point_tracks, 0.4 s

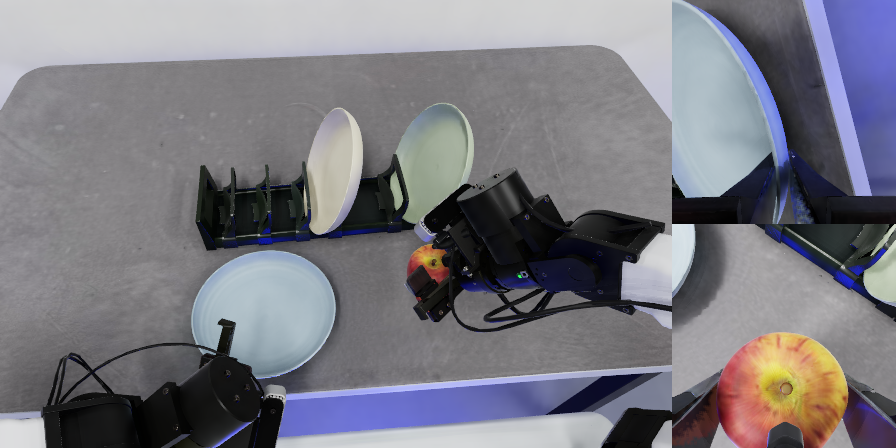R 123 63 589, -37 16 91, 74 -54 40, 66. L -121 188 568, 18 -2 98, -21 97 6, 7. Camera 607, 0 -60 -80
0: (493.0, 264.8, 0.479)
1: (407.6, 291.1, 0.572)
2: (450.7, 253.3, 0.606)
10: (193.2, 414.3, 0.450)
11: (238.1, 382.7, 0.569)
12: (242.3, 362.5, 0.567)

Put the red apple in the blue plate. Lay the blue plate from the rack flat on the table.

0: (493.0, 264.9, 0.479)
1: (410.2, 289.0, 0.574)
2: (448.4, 255.4, 0.604)
10: (196.8, 419.0, 0.462)
11: (239.9, 383.3, 0.581)
12: (243.1, 368.7, 0.579)
